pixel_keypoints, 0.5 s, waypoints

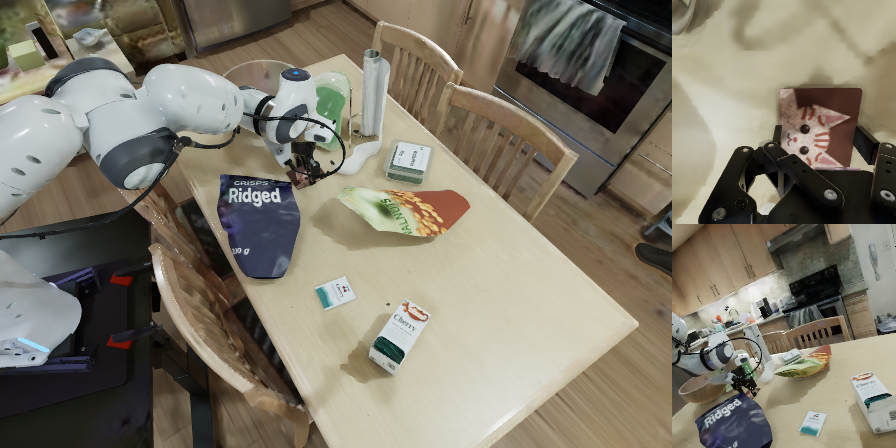R -90 -149 1219, 0 58 82, -50 -71 50, 78. Camera 915, 0 -58 -82

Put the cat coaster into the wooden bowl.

R467372479474427487464406474
